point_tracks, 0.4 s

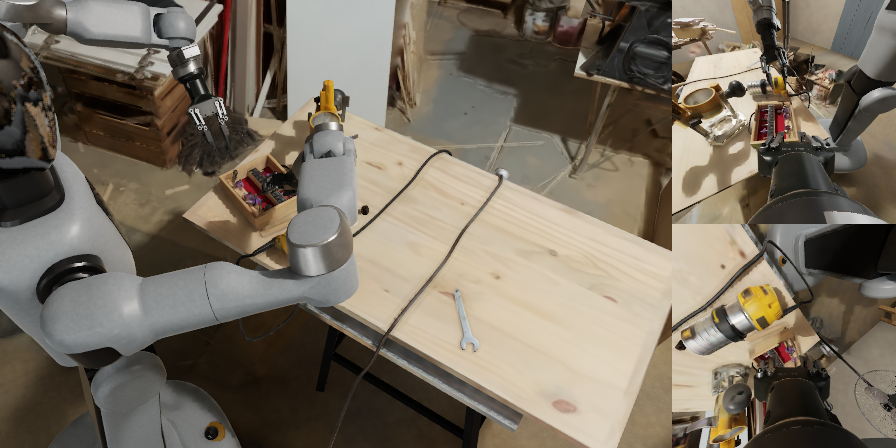R -143 -70 1464, -47 21 86, -88 -3 -47, 53. L -279 -189 1555, 37 92 15, -85 40 -34, 31. Camera 1185, 0 -65 -76
0: (295.5, 179.5, 1.361)
1: (288.4, 194.3, 1.481)
2: (259.2, 192.7, 1.447)
10: (202.2, 100.2, 1.538)
11: (212.3, 150.3, 1.547)
12: (231.4, 142.8, 1.564)

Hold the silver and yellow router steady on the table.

0: (305.8, 173.2, 1.310)
1: (318.8, 205.6, 1.426)
2: (270.4, 181.5, 1.414)
10: (202.1, 100.2, 1.538)
11: (212.2, 150.4, 1.547)
12: (231.6, 142.8, 1.564)
